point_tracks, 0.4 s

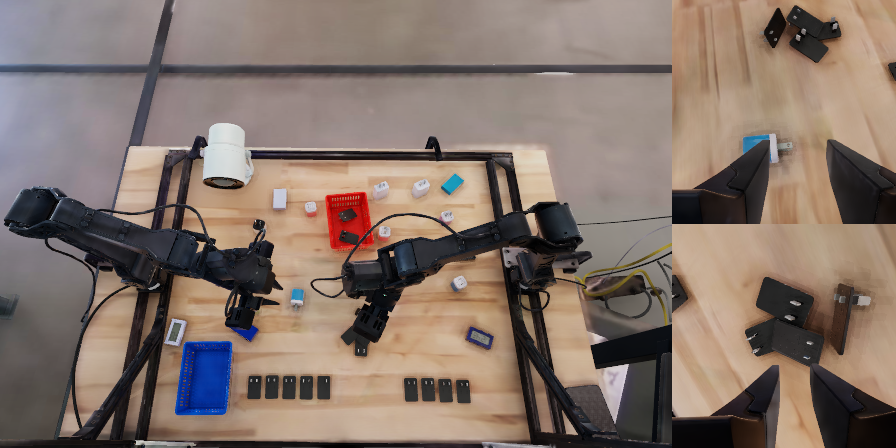R 83 212 949, -22 67 71, 43 -59 68, 16. L -132 156 922, 64 43 64, -20 89 -40, 29. Camera 1041, 1 -41 -91
0: (389.3, 288.5, 0.864)
1: (370.0, 324.5, 0.937)
2: (375.9, 312.7, 0.961)
10: (231.6, 276.1, 0.846)
11: (272.5, 306.3, 0.913)
12: (278.3, 284.6, 0.932)

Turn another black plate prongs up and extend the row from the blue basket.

0: (388.7, 285.7, 0.866)
1: (368.1, 321.9, 0.937)
2: (374.8, 311.1, 0.962)
10: (231.6, 276.0, 0.846)
11: (272.5, 306.3, 0.912)
12: (278.4, 284.5, 0.932)
